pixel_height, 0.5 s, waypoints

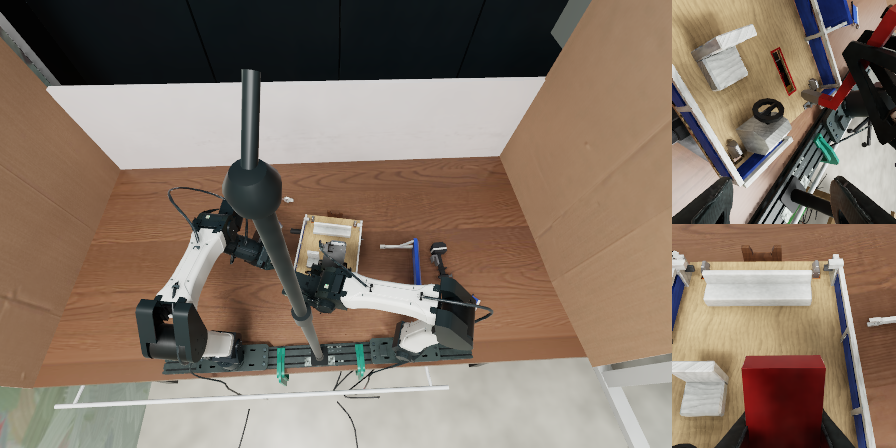R 0 807 360, 11 61 79, 99 -1 -13, 28. L -143 796 356, 77 63 -5, 54 -70 -46, 50. Camera 1010, 0 86 52, 100 0 0

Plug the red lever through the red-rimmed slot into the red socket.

R336262186502506494472 L283262213500500500501
